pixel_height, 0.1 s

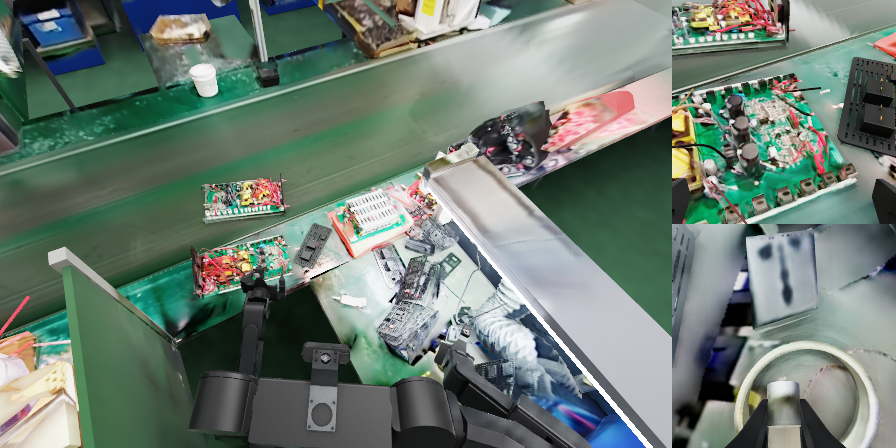R 401 1177 294, 20 89 40, 89 0 -45, 16. L -205 1131 545, 6 38 92, 100 -2 -6, 99. Camera 1227, 2 83 56, 100 -3 0

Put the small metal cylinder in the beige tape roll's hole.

R449355037501501500486 L268275094
